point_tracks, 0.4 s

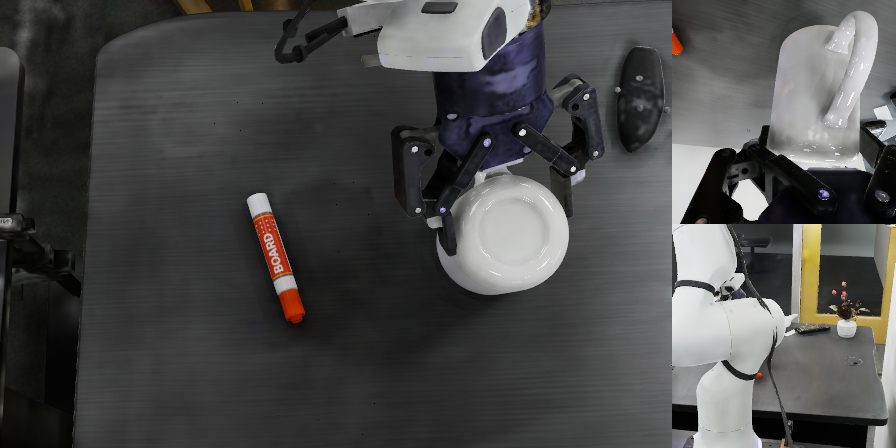R 126 5 687, 18 81 55, 95 -29 11, 87. Camera 760, 1 -35 -94
0: (490.8, 86.6, 0.621)
1: (438.3, 252.5, 0.681)
2: (571.9, 210.4, 0.693)

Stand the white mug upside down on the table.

0: (463.5, 92.7, 0.651)
1: (458.9, 260.5, 0.685)
2: (540.3, 231.1, 0.694)
